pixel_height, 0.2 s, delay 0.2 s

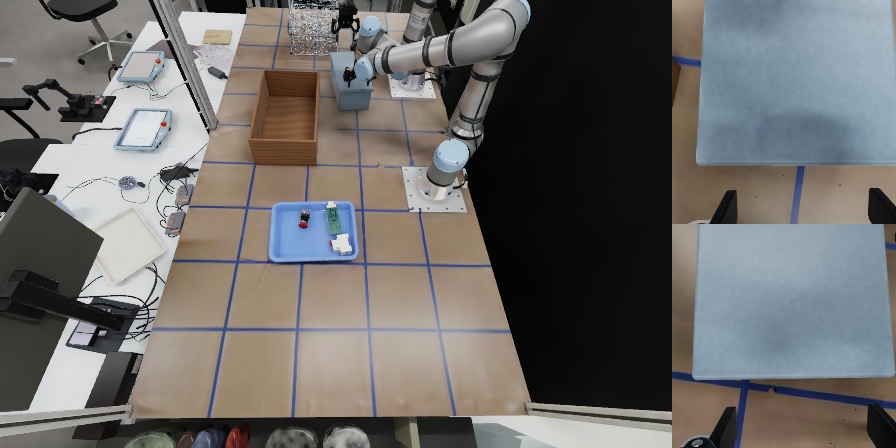R 84 839 1619, 4 96 -27, -99 0 -14, 88. L 139 841 1250, -4 96 27, 99 0 15, 88. Camera 999, 4 86 50, 100 -4 0

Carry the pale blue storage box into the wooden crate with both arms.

R345045142498499500500 L358088141502500500500
